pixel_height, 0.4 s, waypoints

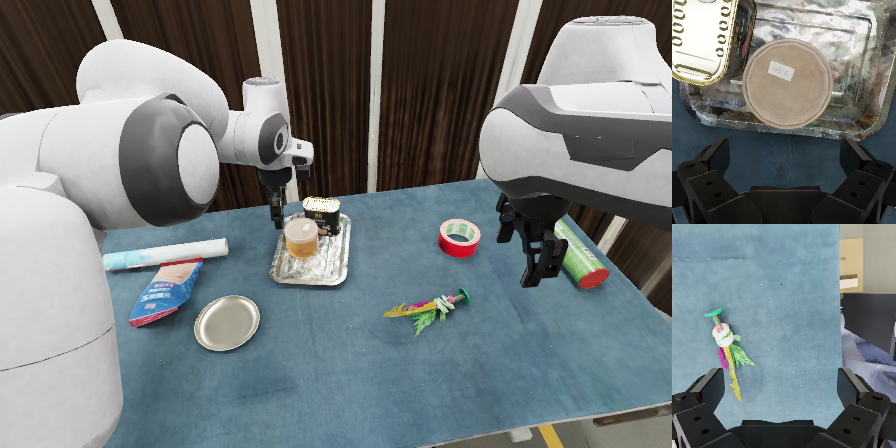R 259 442 397, 1 100 -2, 7 -2 -100, 85. L -150 621 720, -1 100 -2, 3 -2 -100, 85. Camera 740, -2 67 74, 100 3 0

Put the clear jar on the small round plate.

L288231066502499499501
